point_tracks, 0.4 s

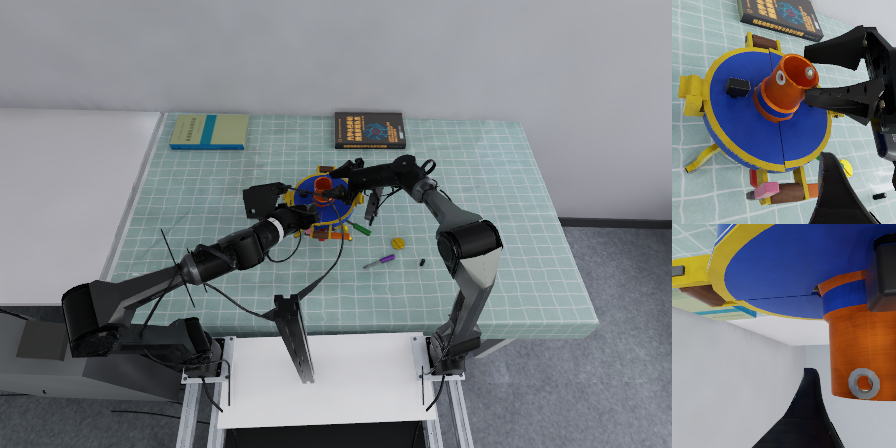R -12 -107 955, -85 7 53, -25 82 -51, 59. L -73 -34 823, 42 -34 84, 88 -5 -46, 34. Camera 968, 2 -52 -85
0: (371.8, 178.2, 0.891)
1: (335.3, 173.3, 0.975)
2: (327.6, 195.8, 0.934)
10: (275.2, 227.7, 0.722)
11: (314.5, 208.6, 0.810)
12: (294.8, 210.3, 0.835)

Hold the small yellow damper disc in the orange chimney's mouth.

0: (379.5, 177.1, 0.878)
1: (341.5, 172.8, 0.961)
2: (334.4, 195.8, 0.920)
10: (275.3, 227.7, 0.721)
11: (314.5, 208.6, 0.810)
12: (294.8, 210.3, 0.835)
